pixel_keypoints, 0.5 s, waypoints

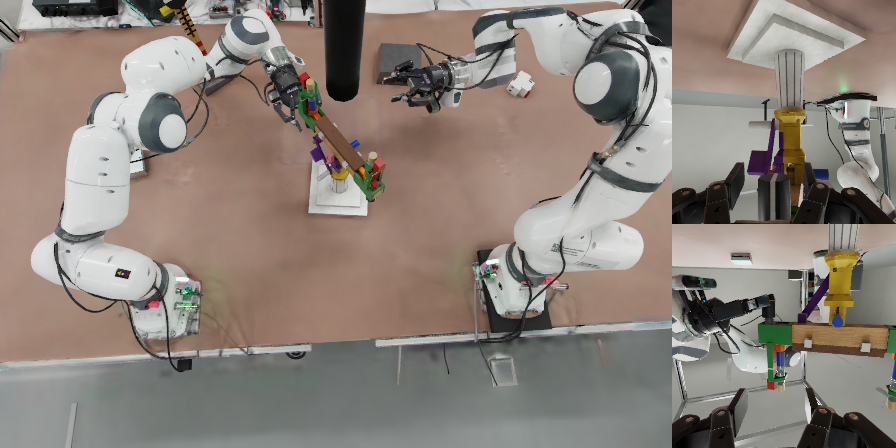R 149 -366 1020, -92 30 -25, 36 90 -25, 54. L -74 -288 1081, 46 89 0, 88 -46 14, 54. Camera 1164, 0 -29 -96

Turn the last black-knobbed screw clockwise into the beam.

R592287500548282501561319499 L455296499480347497469355502
